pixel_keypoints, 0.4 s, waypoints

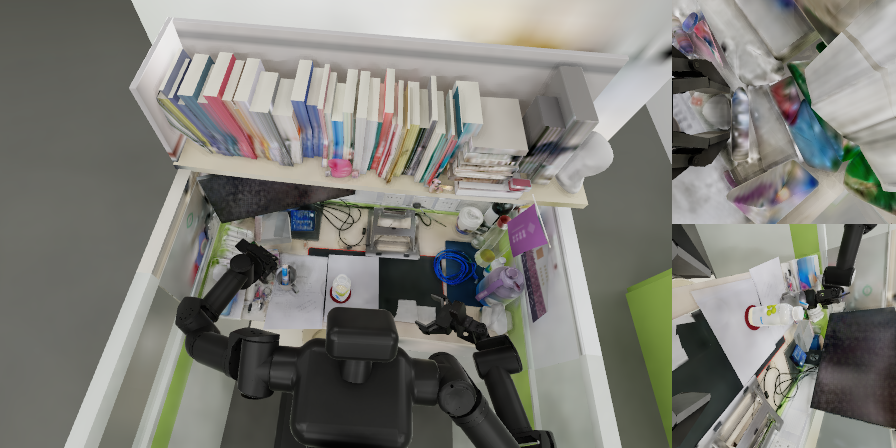R 293 290 1255, -75 -26 60, 57 -71 40, 106. L -275 215 1494, 2 50 87, 63 -68 38, 41. Camera 1435, 2 -48 -88

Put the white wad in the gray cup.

R616647500574649498593601502 L428560500435576495432581505
